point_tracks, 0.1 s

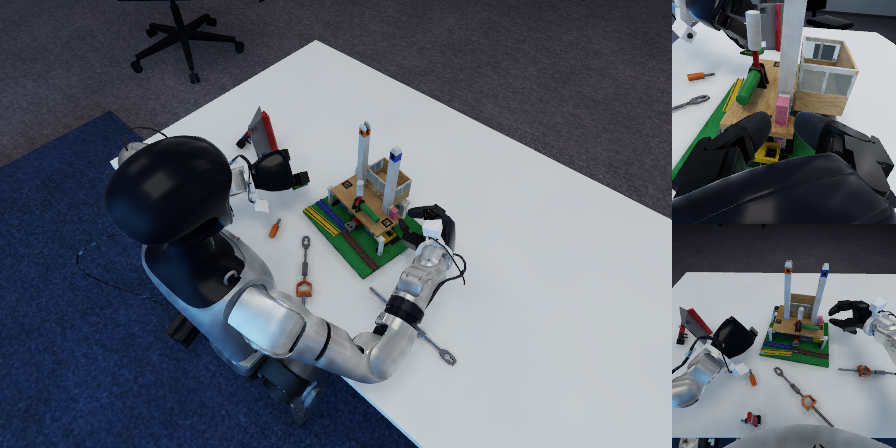R 147 -10 861, -66 -41 62, 71 -62 35, 19, tips -12 71 128, -12 97 125, -49 43 59. L -105 -108 974, 24 -10 97, 97 0 -24, 9, tips 5 74 124, 6 90 130, 46 40 57. Camera 794, 0 -58 -81
0: (455.7, 244.6, 0.787)
1: (400.8, 224.7, 0.855)
2: (412.8, 213.3, 0.868)
3: (-0.012, 0.071, 0.128)
4: (-0.012, 0.097, 0.125)
5: (-0.049, 0.043, 0.059)
10: (271.2, 177.1, 0.858)
11: (297.2, 177.6, 0.970)
12: (285.4, 177.9, 0.977)
13: (0.005, 0.074, 0.124)
14: (0.006, 0.090, 0.130)
15: (0.046, 0.040, 0.057)

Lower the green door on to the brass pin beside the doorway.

0: (455.7, 244.6, 0.787)
1: (399.8, 225.5, 0.854)
2: (413.7, 212.5, 0.869)
3: (-0.012, 0.072, 0.128)
10: (278.3, 163.7, 0.853)
11: (304.9, 173.7, 0.964)
12: (296.9, 174.8, 0.970)
